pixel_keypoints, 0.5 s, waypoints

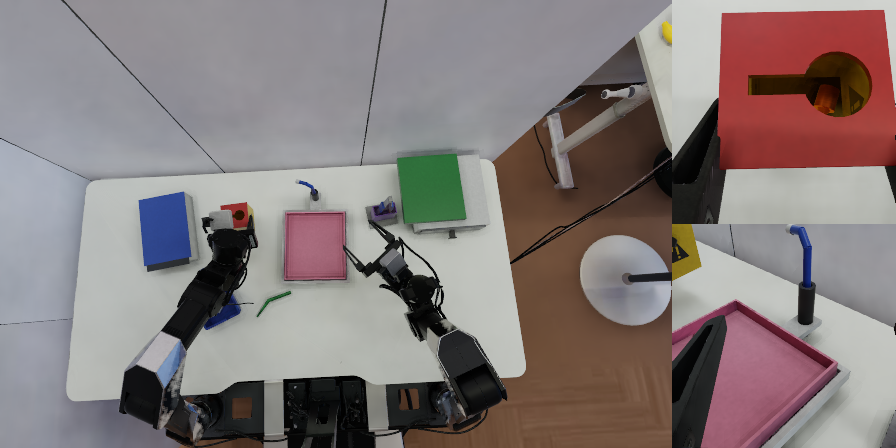R 56 30 814, -69 -71 16, 73 -67 14, 84. L -247 -6 868, -9 -65 76, 99 -12 2, 66. Camera 960, -1 -20 -98

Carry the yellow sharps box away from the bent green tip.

R560575500507543499540495500 L385514545400466540383470541
